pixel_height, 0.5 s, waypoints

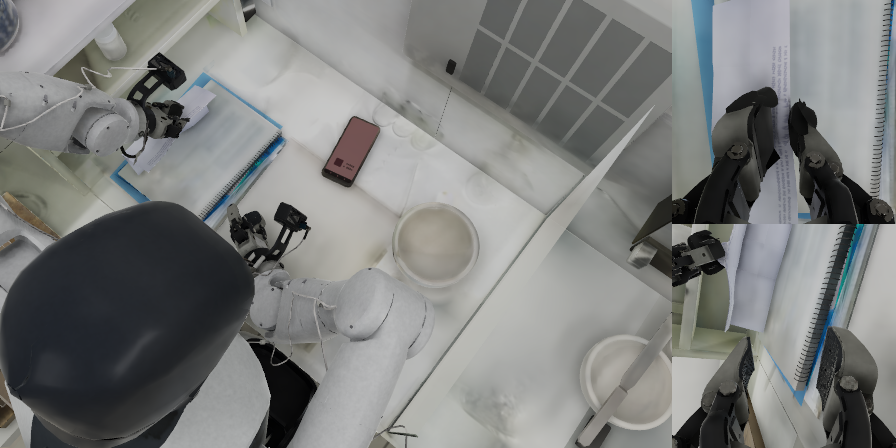R -197 1109 397, -38 24 89, 45 89 -4, 49. L -322 1057 583, 36 80 47, 79 1 -62, 8. Camera 1200, 0 95 32, 100 0 0

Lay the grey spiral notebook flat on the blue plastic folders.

R240213091500500500499 L211144088499501500492
